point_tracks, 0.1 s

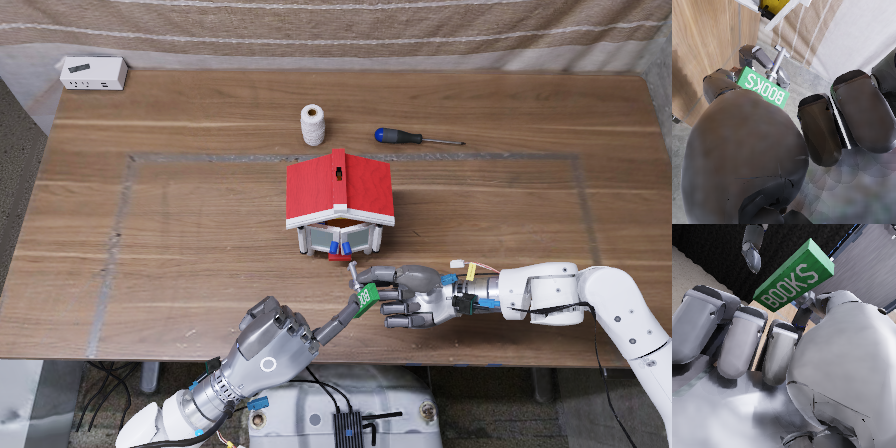R 29 85 802, -93 -16 -33, 37 -53 -77, 6, tips -32 -157 228, -27 -168 227, -14 -149 134, 6 -152 126, 27 -156 120. L -15 129 762, 43 -48 77, 45 -62 -64, 88, tips -55 120 235, -58 220 232, -9 137 133, 10 139 129, 36 142 126. Camera 1037, 0 -43 -90
0: (423.0, 288.6, 0.842)
1: (351.6, 282.8, 0.812)
2: (358.3, 275.2, 0.792)
3: (-0.032, -0.157, 0.228)
4: (-0.027, -0.168, 0.227)
5: (-0.014, -0.149, 0.134)
6: (0.006, -0.152, 0.126)
7: (0.027, -0.156, 0.120)
10: (284.3, 368.6, 0.670)
11: (342.4, 292.1, 0.728)
12: (310.2, 330.1, 0.797)
13: (-0.055, 0.120, 0.235)
14: (-0.058, 0.220, 0.232)
15: (-0.009, 0.137, 0.133)
16: (0.010, 0.139, 0.129)
17: (0.036, 0.142, 0.126)

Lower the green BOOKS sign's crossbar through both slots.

0: (416.3, 289.0, 0.853)
1: (347.0, 279.6, 0.820)
2: (352.2, 273.3, 0.805)
10: (284.2, 368.6, 0.670)
11: (342.8, 291.6, 0.727)
12: (309.8, 330.5, 0.798)
14: (-0.058, 0.219, 0.233)
15: (-0.009, 0.137, 0.132)
17: (0.036, 0.142, 0.125)
